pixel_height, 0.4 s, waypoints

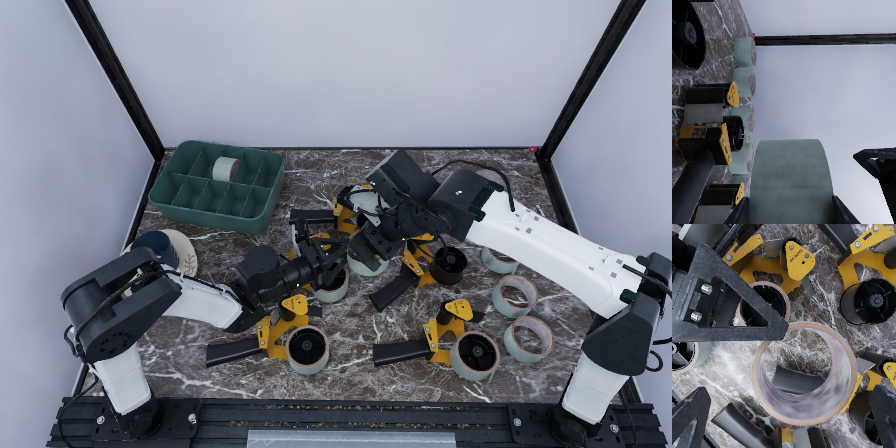R 48 623 401, -42 85 32, 61 0 79, 93. L 5 696 417, 87 4 49, 3 -100 3, 47. Camera 860, -2 82 57, 100 2 0

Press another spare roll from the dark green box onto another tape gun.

R370238230499502498501 L345249170501501499484
